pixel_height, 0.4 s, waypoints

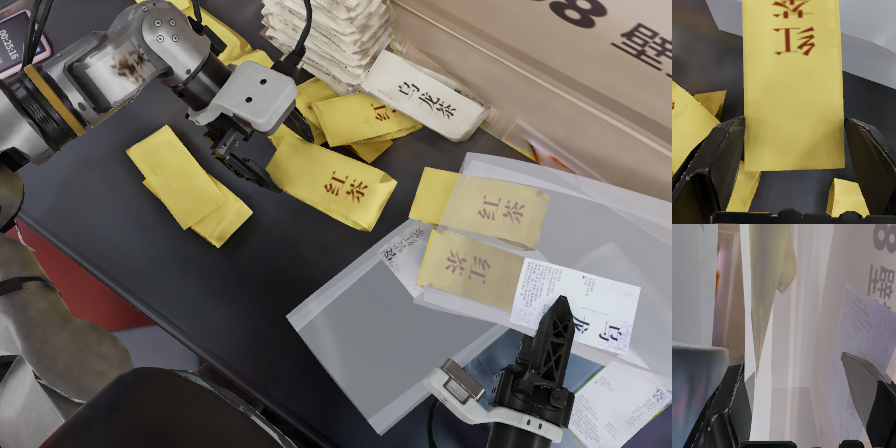R 191 565 82, 33 1 94, -5 -100 3, 50. L -47 584 237, 62 70 -36, -51 0 -86, 56. Camera 697, 0 96 28, 100 0 0

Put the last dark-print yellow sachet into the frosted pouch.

R552315132500500500459 L308148127495481498460
